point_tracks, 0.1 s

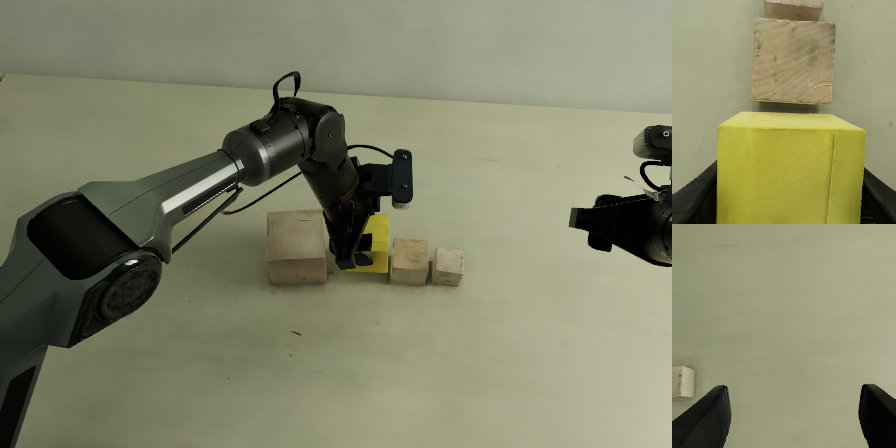R 317 2 574, 11 -5 99, 98 16 -10, 71. L 40 20 734, 32 55 77, -6 82 -57, 59. Camera 702, 0 -55 -83
0: (692.4, 232.6, 0.455)
1: (587.0, 218.9, 0.579)
2: (674.5, 232.3, 0.570)
10: (337.2, 185.2, 0.642)
11: (364.0, 263.4, 0.711)
12: (365.4, 215.1, 0.757)

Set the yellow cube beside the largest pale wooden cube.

0: (692.3, 232.6, 0.455)
1: (586.6, 218.9, 0.579)
2: (674.9, 232.4, 0.570)
10: (338.8, 187.7, 0.646)
11: (363.1, 253.0, 0.728)
12: (364.5, 229.4, 0.750)
